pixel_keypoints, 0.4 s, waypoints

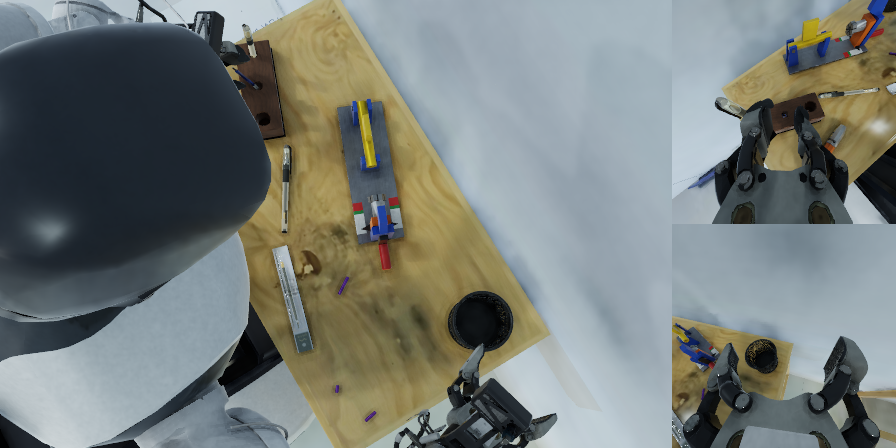R 244 203 1108, 67 -64 38, 71 69 -9, 120. L -151 -234 1295, 87 13 48, -10 99 -7, 26. Camera 1359, 0 -16 -99

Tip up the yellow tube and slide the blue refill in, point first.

R628828500655689498710767502 L328250501402286501403266500
